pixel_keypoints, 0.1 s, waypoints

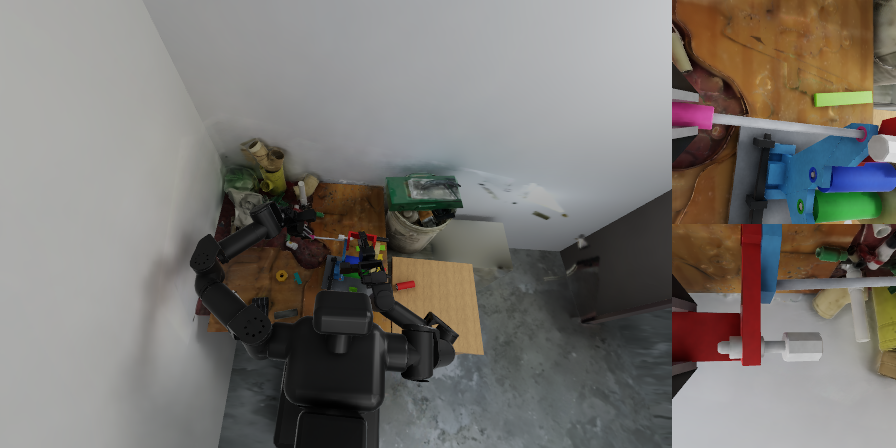R 112 58 1296, -18 -75 64, 5 -65 -76, 35. L -127 50 1336, 46 44 77, -4 88 -47, 18. Camera 1424, 2 -47 -88

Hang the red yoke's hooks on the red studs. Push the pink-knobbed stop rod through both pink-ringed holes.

R531553498524524494524516504 L464501496479522497479516491
